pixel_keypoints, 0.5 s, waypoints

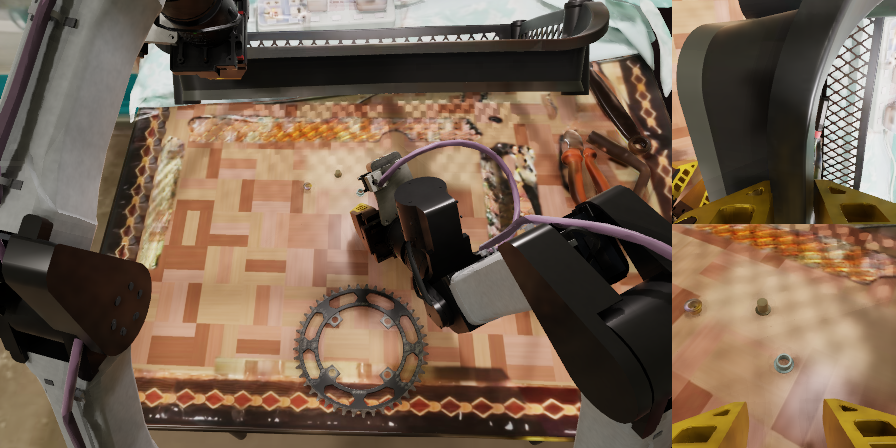R 56 -27 776, -36 -43 83, 89 -43 16, 33. L -115 -184 587, 5 6 100, 0 -100 6, 15. Camera 705, -4 -48 -88

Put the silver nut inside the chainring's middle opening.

R564507569511465557539445557 L360166500394225500393263500
